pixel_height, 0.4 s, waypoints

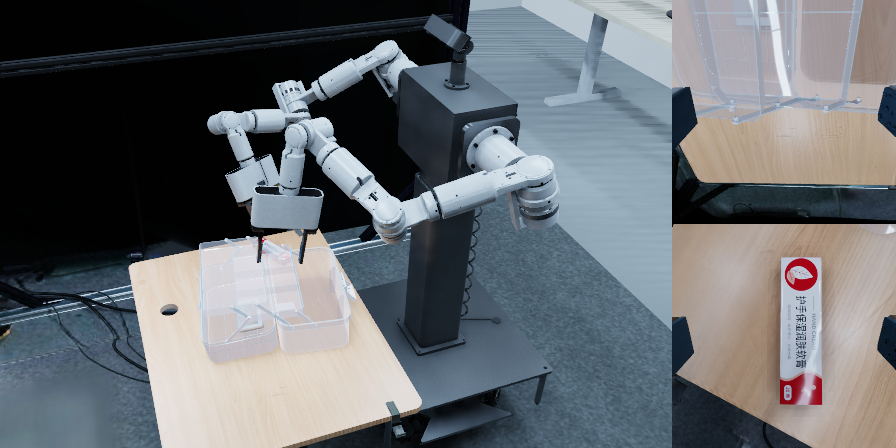R -196 1165 1726, 35 89 -30, -67 1 -74, 94. L -137 1019 1346, -15 98 -11, 97 17 18, 94. Camera 1279, 0 56 83, 100 0 0

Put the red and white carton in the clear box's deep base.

R269223099500500500486 L280257260500500500500
